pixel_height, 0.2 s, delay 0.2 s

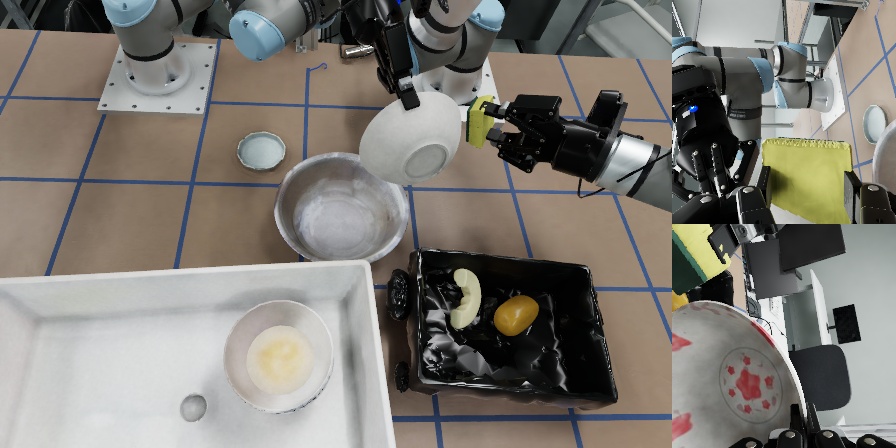R 126 421 440, 36 31 -88, -10 -93 -36, 6. L 258 481 471, -84 17 52, 19 98 -3, 47. Camera 798, 5 86 50, 100 -6 0

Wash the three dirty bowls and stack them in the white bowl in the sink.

R409101377500500500494 L493121310484504494460
